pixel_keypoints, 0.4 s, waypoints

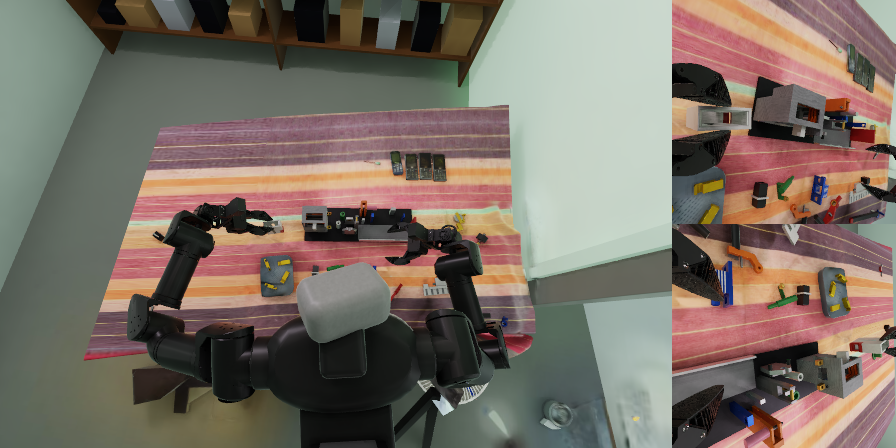R 181 77 1196, -71 12 70, 13 -95 29, 92. L -239 1 1190, 71 11 70, 15 94 -30, 27. Camera 1286, -2 -30 -96

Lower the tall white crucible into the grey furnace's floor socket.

L418471417450486424450477418
